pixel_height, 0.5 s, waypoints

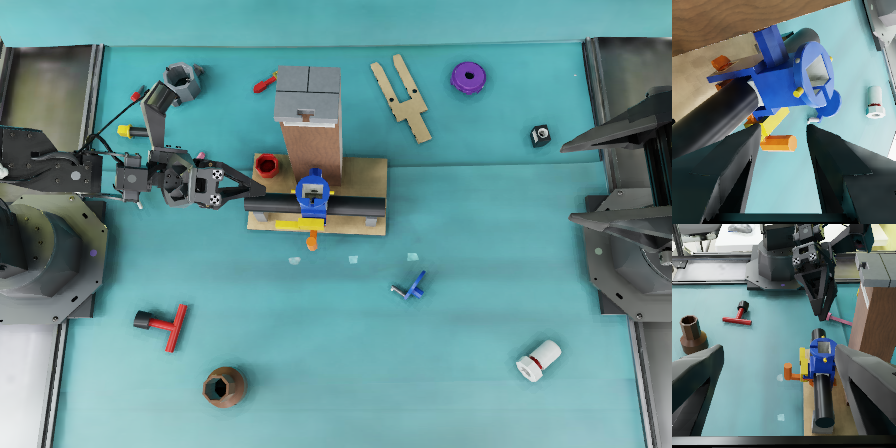R 209 433 157, -98 17 0, 0 1 100, 60. L -126 652 232, 89 45 8, 44 -81 -38, 24. Camera 784, -2 96 26, 100 2 0

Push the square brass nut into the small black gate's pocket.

R579181350500500500499 L255164119431442491501
